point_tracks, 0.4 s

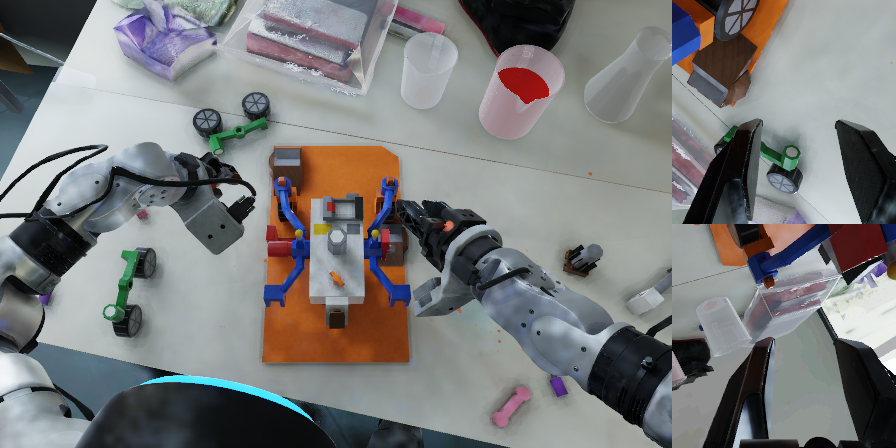R 91 -22 576, -43 -49 76, -87 -2 -50, 31. L -152 -50 682, 26 0 97, -80 57 21, 39. Camera 682, 0 -37 -93
0: (482.5, 262.3, 0.484)
1: (431.9, 206.0, 0.588)
2: (396.8, 204.3, 0.563)
10: (174.6, 179.6, 0.566)
11: (208.4, 199.8, 0.689)
12: (240.8, 174.8, 0.676)

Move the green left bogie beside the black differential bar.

0: (442.0, 259.1, 0.472)
1: (424.6, 221.0, 0.589)
2: (405.2, 185.9, 0.566)
10: (205.9, 179.3, 0.608)
11: (196.5, 160.5, 0.718)
12: (237.8, 152.5, 0.721)
